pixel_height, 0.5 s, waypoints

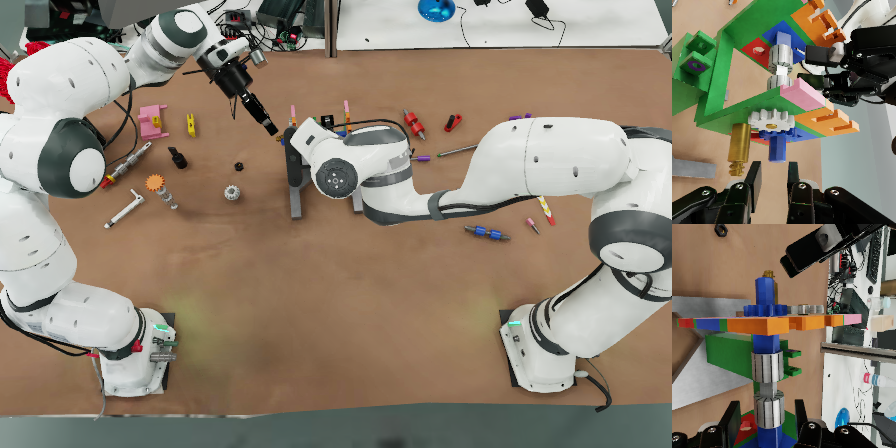R -23 867 588, -8 71 70, -8 -71 70, 48. L -159 872 624, 61 52 -59, 9 -79 -61, 22. Camera 1172, 0 92 39, 100 0 0

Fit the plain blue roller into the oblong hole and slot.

R356137420486511491511 L226117303505522544563
